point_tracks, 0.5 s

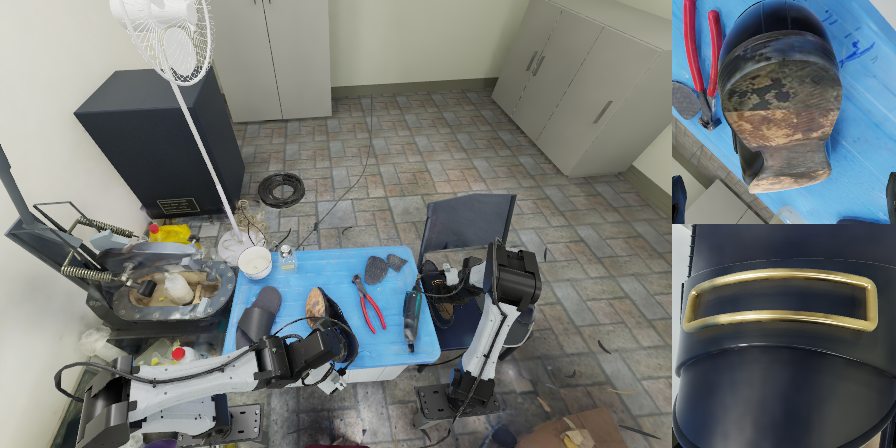R 392 277 1066, -21 41 89, 98 6 20, 81. L -34 313 749, 31 13 94, -68 72 12, 97. Camera 1090, -2 -65 -76
0: (460.2, 291.8, 0.959)
1: (428.8, 298.0, 1.056)
2: (453.1, 298.3, 1.076)
10: (304.2, 357.5, 0.636)
11: (308.3, 358.4, 0.756)
12: (338.3, 328.3, 0.742)

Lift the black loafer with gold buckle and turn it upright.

0: (459.7, 295.3, 0.958)
1: (433.8, 302.7, 1.057)
2: (448.3, 303.2, 1.068)
10: (304.2, 357.5, 0.636)
11: (308.2, 358.6, 0.756)
12: (338.5, 328.1, 0.742)
